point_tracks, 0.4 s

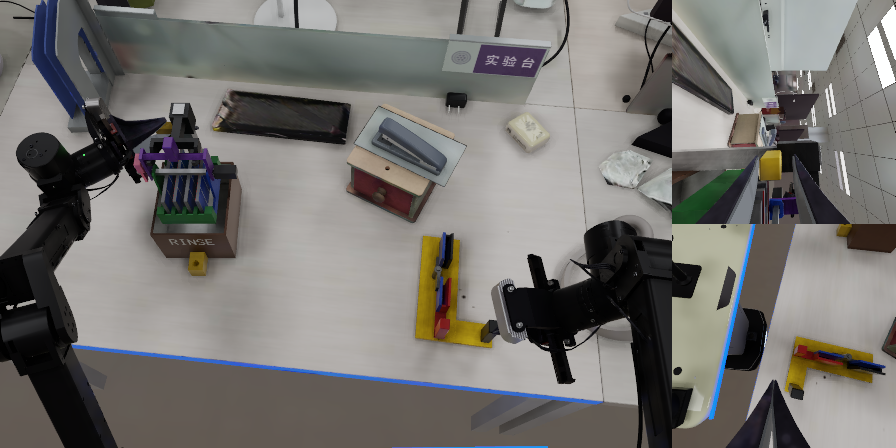R 234 151 794, -62 39 68, -7 -89 45, 0. L -289 -157 933, 83 -51 24, -1 -43 -90, 32. Camera 953, -1 -44 -90
0: (579.1, 306.4, 0.712)
1: (502.8, 338.1, 0.789)
2: (499.9, 324.3, 0.798)
10: (94.8, 164.1, 0.904)
11: (157.4, 119.7, 0.909)
12: (166.4, 138.1, 0.956)

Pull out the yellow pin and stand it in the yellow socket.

0: (579.1, 306.5, 0.712)
1: (502.8, 338.1, 0.789)
2: (499.9, 324.3, 0.798)
10: (95.8, 165.3, 0.907)
11: (158.1, 121.2, 0.914)
12: (166.3, 137.9, 0.957)
